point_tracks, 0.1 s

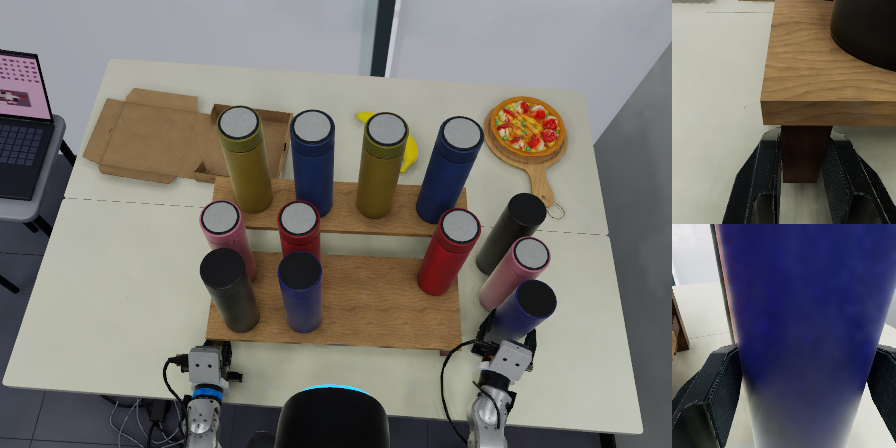R 306 169 964, 40 -81 43, 92 37 -16, 63. L -213 207 1015, 3 -73 68, 100 4 0, 20. Camera 1029, 2 -45 -89
0: (492.8, 385.8, 0.913)
1: (489.3, 311.8, 0.971)
2: (535.4, 330.8, 0.958)
10: (207.4, 399.0, 0.933)
11: (230.6, 337.5, 1.015)
12: (208.8, 336.6, 1.015)

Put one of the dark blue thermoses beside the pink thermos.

0: (492.6, 386.4, 0.914)
1: (500.1, 317.3, 0.969)
2: (523.4, 326.8, 0.962)
10: (207.4, 399.1, 0.933)
11: (225.2, 337.3, 1.015)
12: (214.3, 336.8, 1.015)
